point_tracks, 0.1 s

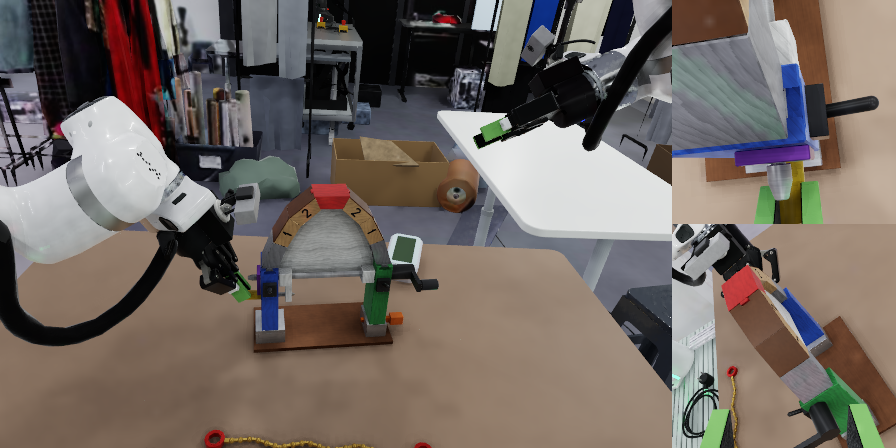R 234 -137 748, -92 39 10, 12 3 99, 60. L -155 107 769, 44 72 54, 11 55 -83, 14. Camera 593, 6 -87 -49
0: (557.1, 105.7, 0.736)
1: (489.1, 131.5, 0.708)
2: (479.5, 142.5, 0.787)
10: (196.7, 237.5, 0.704)
11: (240.0, 296.7, 0.755)
12: (241.1, 282.6, 0.783)

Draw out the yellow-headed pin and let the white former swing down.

0: (557.0, 105.6, 0.735)
1: (489.1, 131.5, 0.708)
2: (479.5, 142.3, 0.787)
10: (194.8, 237.6, 0.703)
11: (238.5, 293.9, 0.760)
12: (239.2, 285.6, 0.777)
